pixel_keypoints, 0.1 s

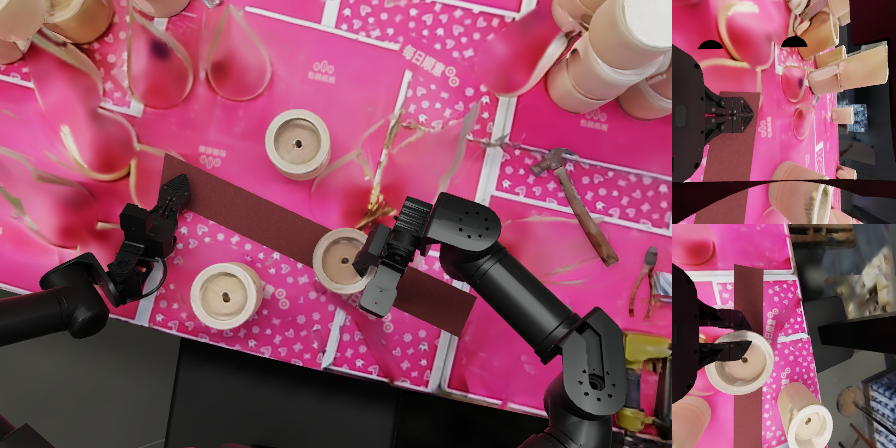R 66 90 1222, -14 33 94, -91 -42 1, 21. L -314 -84 1337, 22 -73 64, 96 28 -2, 0. Camera 1352, 0 -4 -100

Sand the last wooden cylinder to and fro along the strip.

R560553506553584505543576505 L324507504352446505343442505
